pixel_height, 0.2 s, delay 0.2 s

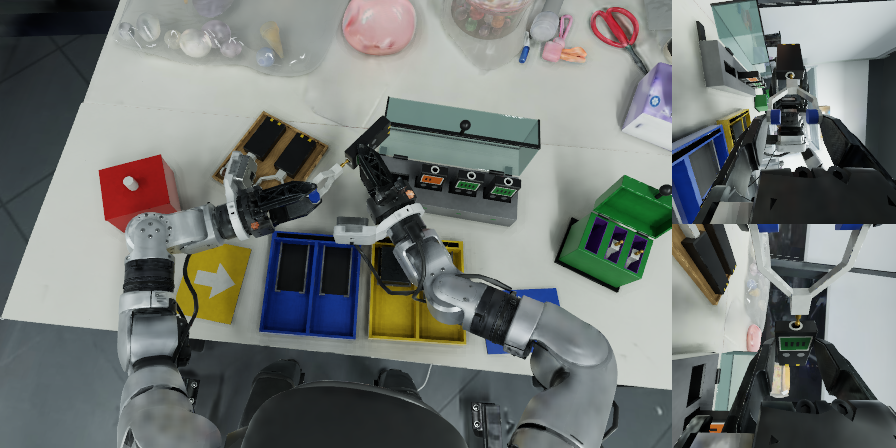R 38 543 298, -46 -3 89, -7 -99 -7, 40. L -34 551 244, 96 -9 27, -7 -99 -9, 54. Camera 692, 0 94 35, 100 0 0

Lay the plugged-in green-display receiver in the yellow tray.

R363158149500500500489 L319189141500500500490
